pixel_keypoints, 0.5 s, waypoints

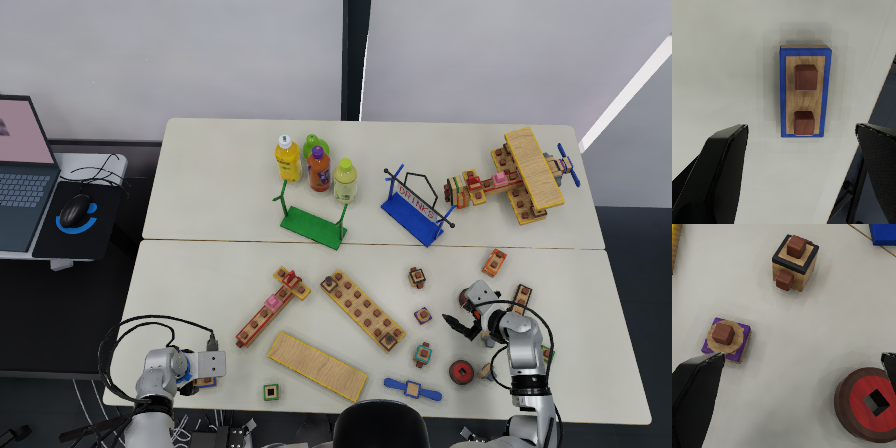R 273 178 991, -52 -19 83, 72 -62 30, 81. L -299 320 940, 4 42 91, 14 90 -42, 52. Camera 1048, -2 -44 -90

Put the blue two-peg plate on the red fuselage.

R665649500608640501634597499 L340716507358758502359702507
